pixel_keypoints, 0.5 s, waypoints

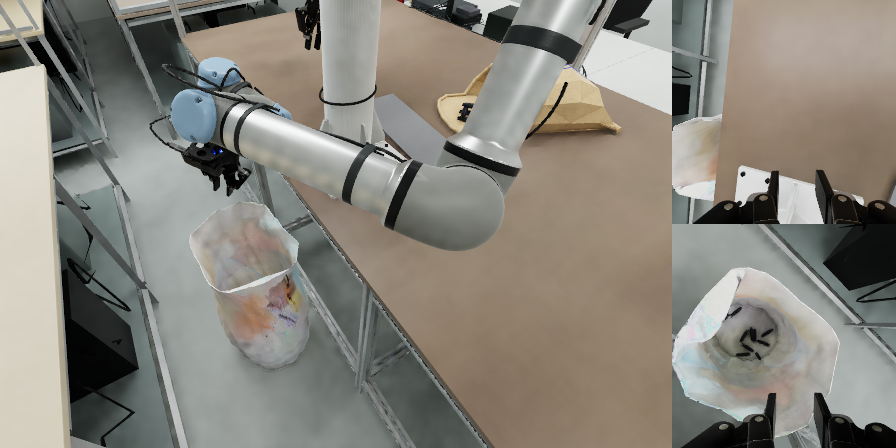R -287 -90 860, -25 61 75, -91 -40 3, 33. L -68 -522 987, -21 73 65, 76 -30 58, 33. Camera 634, -2 -66 -75

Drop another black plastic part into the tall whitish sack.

R419386502425447503409438501 L484161500483232497471232502
